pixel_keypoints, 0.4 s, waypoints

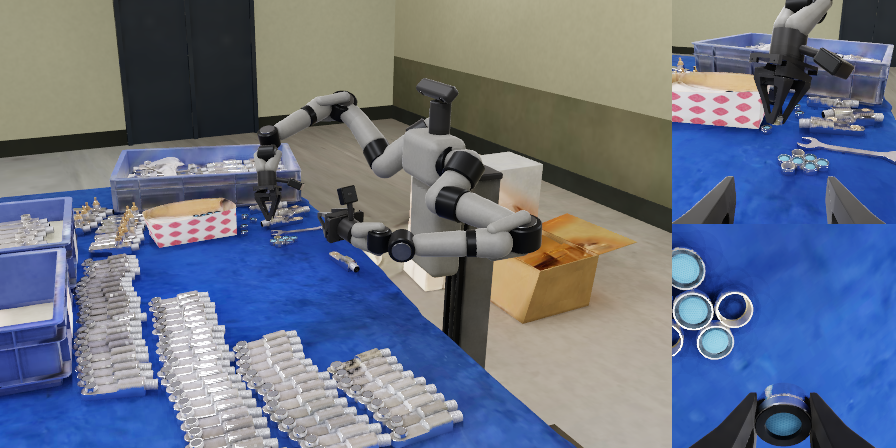R -199 -22 2056, 6 100 0, -16 1 -99, 22. L -23 -24 1784, -55 -36 75, 84 -22 50, 39. Camera 780, 0 -94 -34

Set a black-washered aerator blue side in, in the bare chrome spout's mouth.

R451418484459475456457469462 L514516521505478517488485525
